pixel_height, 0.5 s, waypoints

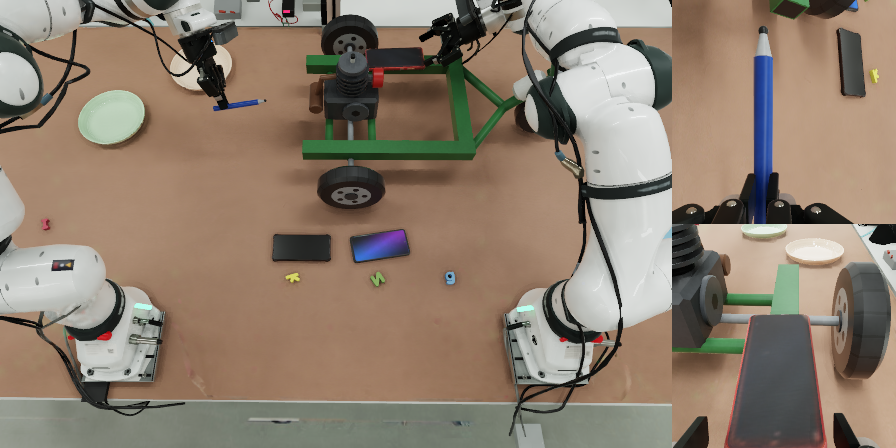R 245 870 896, -82 57 -4, -5 -1 100, 89. L -295 838 688, 27 80 -53, -5 -54 -84, 12. Camera 1026, 0 92 38, 100 0 0

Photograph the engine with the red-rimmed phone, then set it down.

R409055146499502500500 L223104188500500500488
